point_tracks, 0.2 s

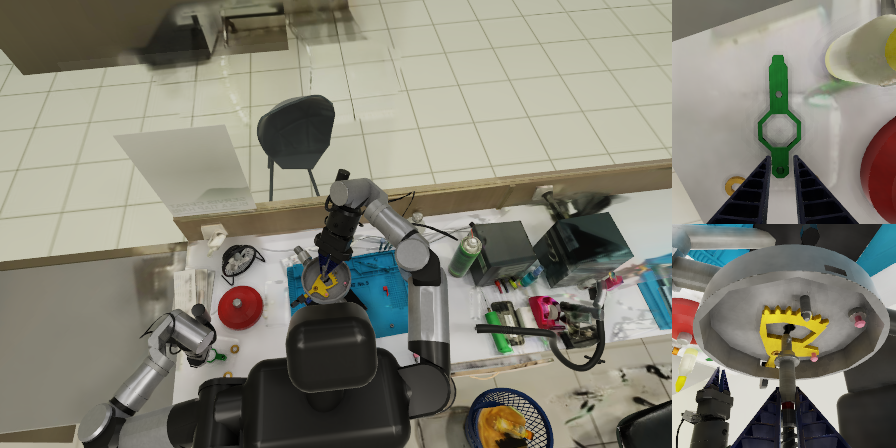R -34 147 1158, -27 81 52, 83 47 -29, 13. L -415 415 1231, -14 48 87, 16 -85 50, 21. Camera 1323, -2 -51 -86
0: (335.4, 241.4, 1.096)
1: (320.3, 269.5, 1.163)
2: (329.2, 274.9, 1.153)
10: (202.0, 343.9, 1.127)
11: (210.3, 345.1, 1.241)
12: (206.2, 358.0, 1.221)

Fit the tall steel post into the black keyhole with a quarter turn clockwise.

0: (336.2, 241.8, 1.099)
1: (323.2, 270.8, 1.165)
2: (328.5, 274.1, 1.159)
10: (202.1, 344.0, 1.127)
11: (210.3, 345.2, 1.241)
12: (206.2, 358.1, 1.221)
